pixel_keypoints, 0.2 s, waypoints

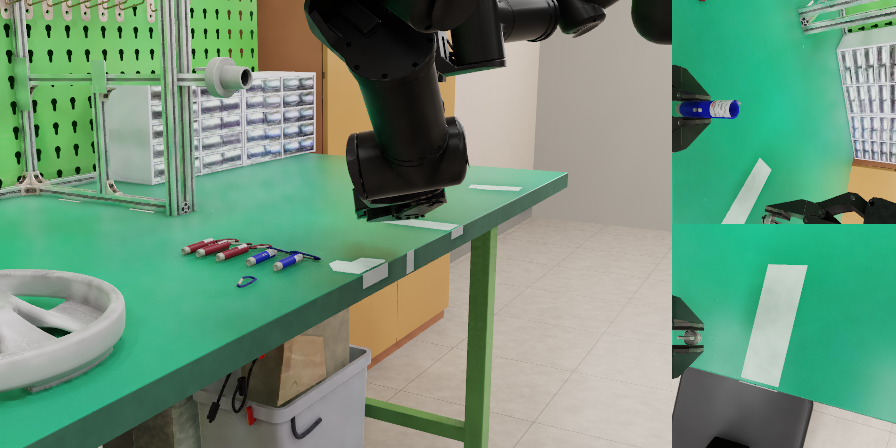R 131 -81 1305, 0 98 21, 95 6 -29, 12. L 43 -23 1193, -30 17 94, 95 -7 32, 13. Camera 297, 0 -98 -22

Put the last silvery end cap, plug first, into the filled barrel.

R572300481565414478577415482 L559451500536476498523478502
